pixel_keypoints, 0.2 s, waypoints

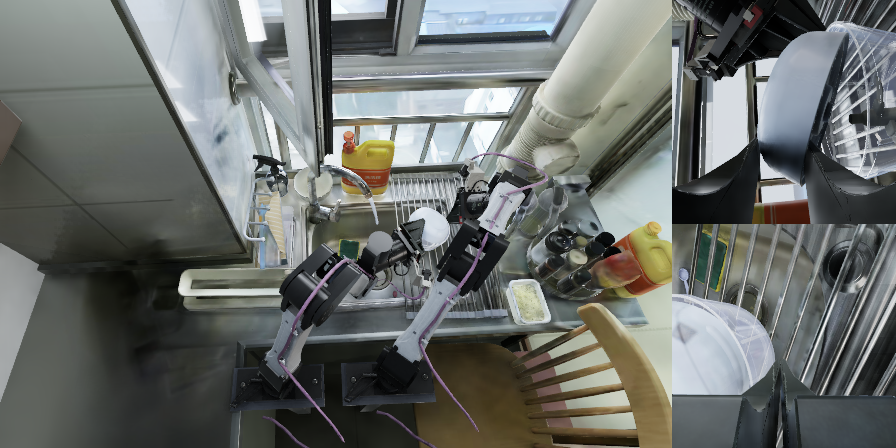R 328 -16 1068, -51 1 86, 86 -6 51, 0. L 229 7 993, 88 -36 31, -8 54 84, 29. Camera 982, 0 -50 -87

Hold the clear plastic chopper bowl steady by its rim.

R648488487609488489614487489 L547529500582512505588494494
